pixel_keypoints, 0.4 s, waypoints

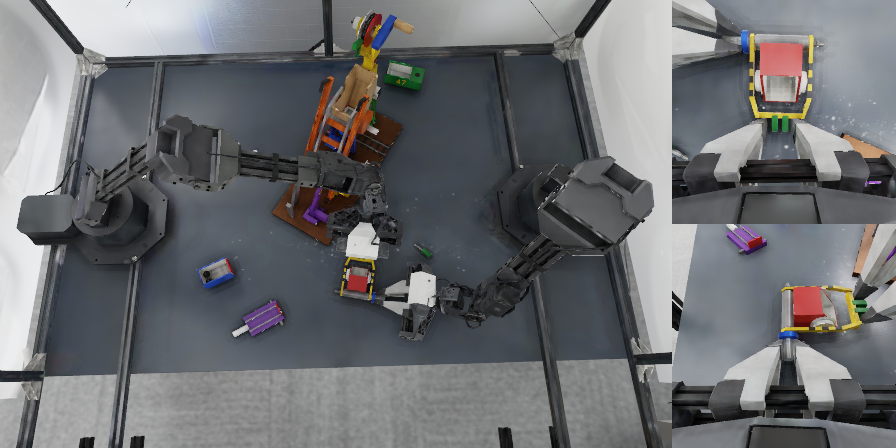R 96 156 945, -86 2 51, 16 -94 31, 9. L 57 59 971, -4 69 72, -99 -12 6, 26. Camera 968, -1 -30 -95

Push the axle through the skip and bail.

R601617500545618502546604499 L530463468516527468534529470
